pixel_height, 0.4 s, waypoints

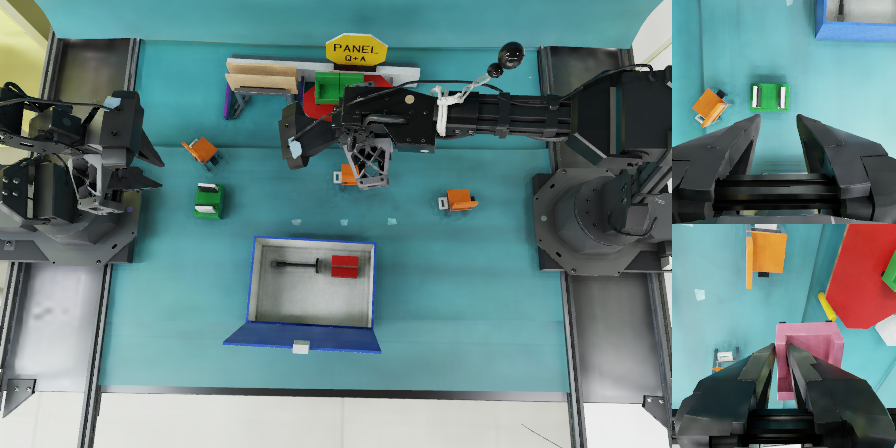R 62 706 289, 17 97 16, -11 -14 98, 8. L -262 640 223, 48 88 -2, -2 -1 -100, 27. Camera 869, 0 97 22, 100 0 0

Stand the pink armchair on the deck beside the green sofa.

R399115146483436484492 L156173229500500500501
